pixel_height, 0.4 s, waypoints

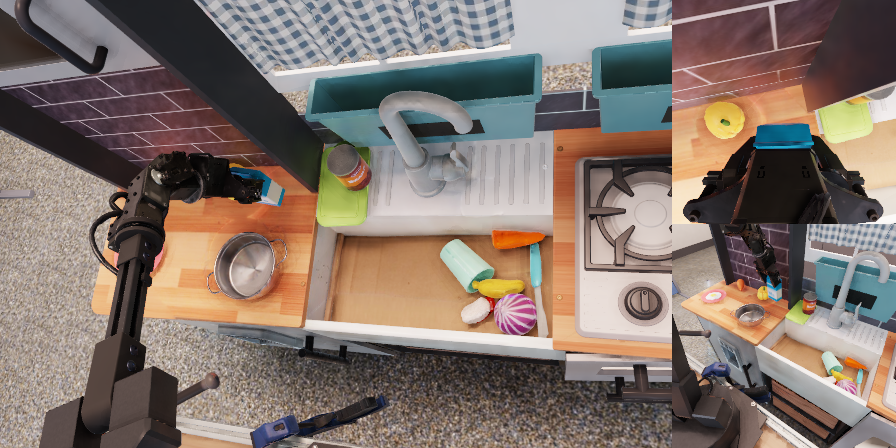R -363 581 271, 11 94 33, 95 0 -32, 42. Camera 838, -35 88 31, 93 37 0

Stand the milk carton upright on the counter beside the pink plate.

R164226254499473501458
